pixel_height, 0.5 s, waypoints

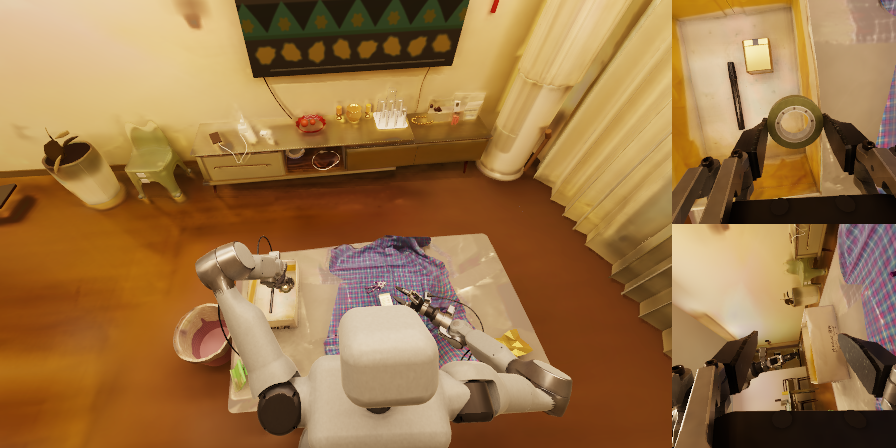R 223 1223 585, -81 5 58, -3 99 -13, 72. L -263 1241 623, 2 98 19, 100 -3 1, 47. Camera 1427, -2 78 62, 100 3 0

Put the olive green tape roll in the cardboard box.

R395293203500500500499 L280296104498497503455
